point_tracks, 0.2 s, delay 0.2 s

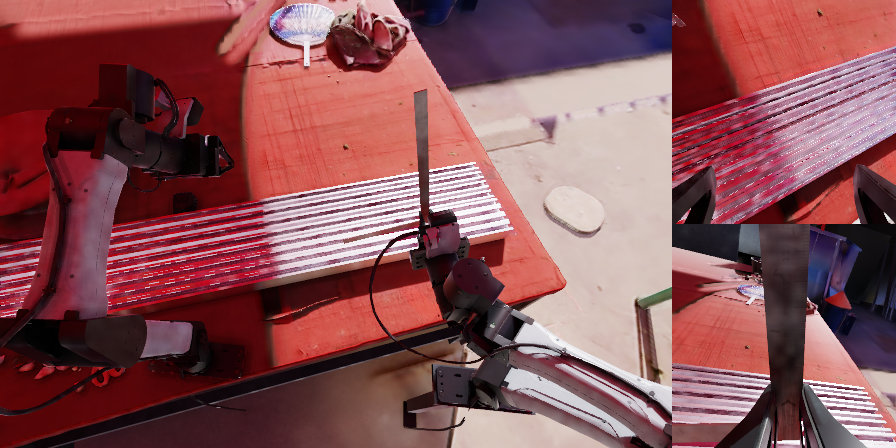R 173 -14 673, -15 -83 54, 96 -25 -13, 16. L -236 -111 653, 31 0 95, 95 -2 -31, 82. Camera 839, 2 -50 -87
0: (445.8, 273.8, 0.608)
1: (416.7, 219.3, 0.675)
2: (435.6, 214.5, 0.670)
10: (158.1, 152.1, 0.538)
11: (232.6, 162.5, 0.637)
12: (186.6, 166.3, 0.668)

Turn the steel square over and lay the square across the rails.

0: (441.0, 259.1, 0.623)
1: (407.3, 206.0, 0.675)
2: (416.8, 201.0, 0.670)
10: (177.2, 151.8, 0.544)
11: (255.4, 158.9, 0.621)
12: (219.1, 170.7, 0.671)
